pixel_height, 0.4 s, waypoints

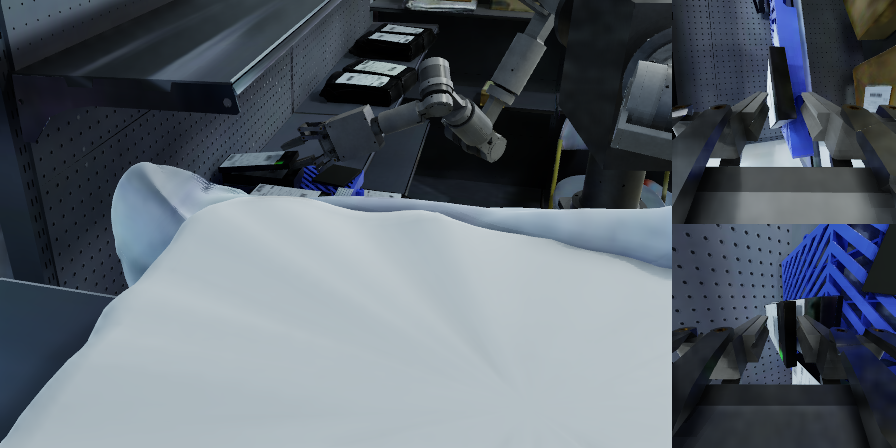R -94 603 1438, -85 43 31, 40 90 -15, 33. L -39 671 905, -78 14 60, 8 99 -13, 37. Base. Camera 712, 0 47 88, 100 0 0

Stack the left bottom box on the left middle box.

R311151116503492514503 L308324045501500499490 B500500501
